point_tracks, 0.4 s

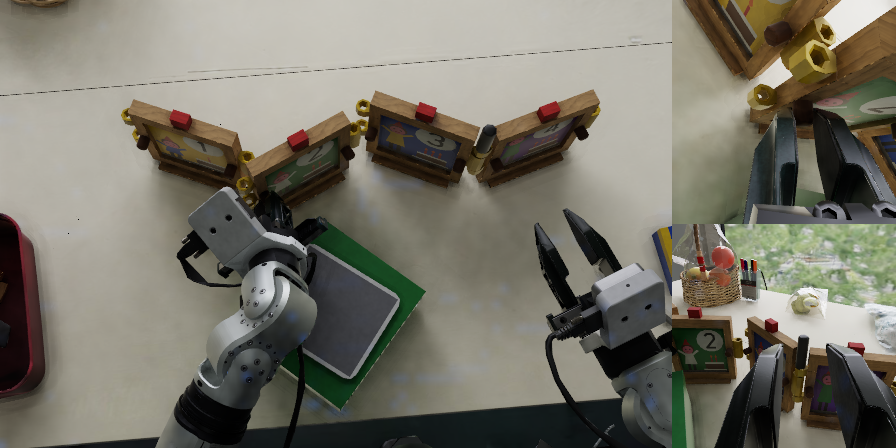R 189 4 765, -43 -86 26, 90 -44 4, 24. L -69 -21 914, -11 -61 79, 75 -57 -34, 12. Camera 946, 0 -28 -96
0: (629.9, 354.6, 0.733)
1: (534.2, 239.7, 0.764)
2: (579.8, 217.2, 0.766)
10: (274.9, 280.2, 0.820)
11: (279.5, 194.0, 0.909)
12: (257.2, 212.0, 0.919)

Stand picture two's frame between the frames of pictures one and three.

0: (629.6, 354.9, 0.733)
1: (533.6, 240.2, 0.764)
2: (580.0, 217.2, 0.766)
10: (282.8, 260.6, 0.825)
11: (283.5, 180.2, 0.916)
12: (269.2, 191.4, 0.923)
